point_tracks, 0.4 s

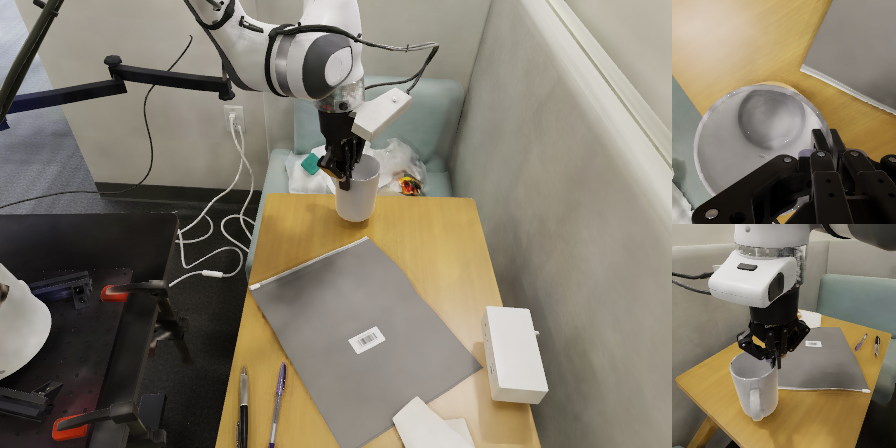R 19 -80 901, 8 76 65, -57 57 -59, 6. Camera 713, 0 -71 -71
0: (341.1, 127.4, 0.823)
1: (349.7, 179.2, 0.909)
2: (342.1, 186.3, 0.894)

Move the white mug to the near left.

0: (323.2, 125.6, 0.808)
1: (333.5, 176.7, 0.897)
2: (331.3, 183.3, 0.883)
